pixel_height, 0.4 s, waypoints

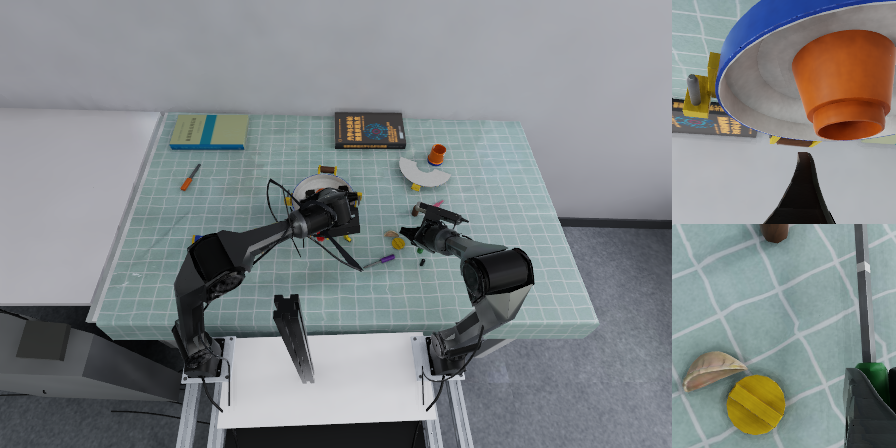R 275 917 507, 20 90 40, 91 -2 -40, 15. L -15 770 559, -12 71 70, -99 0 -17, 58. Camera 968, 1 85 52, 100 -2 0

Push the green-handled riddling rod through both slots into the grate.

R424238064501499500485 L326196199500500500501
